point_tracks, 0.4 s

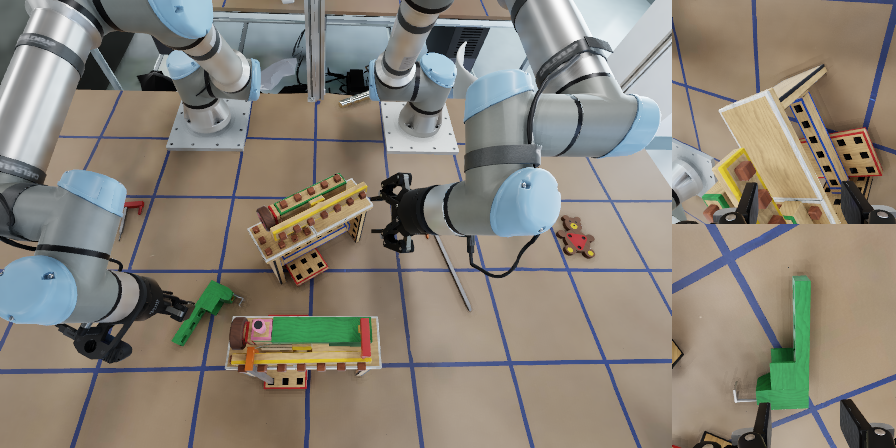R -328 161 653, 5 28 96, -92 -36 15, 50. L 82 -18 629, -44 2 90, 3 100 -1, 59. Camera 809, 4 -50 -87
0: (140.7, 298.6, 0.538)
1: (192.3, 308.5, 0.647)
2: (163.9, 295.0, 0.658)
10: (417.0, 211.9, 0.522)
11: (377.5, 234.8, 0.629)
12: (376.3, 195.3, 0.630)

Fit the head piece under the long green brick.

0: (144.7, 306.6, 0.564)
1: (193.6, 314.5, 0.674)
2: (166.3, 301.5, 0.685)
10: (416.6, 206.8, 0.518)
11: (379.9, 234.2, 0.625)
12: (379.6, 195.2, 0.632)
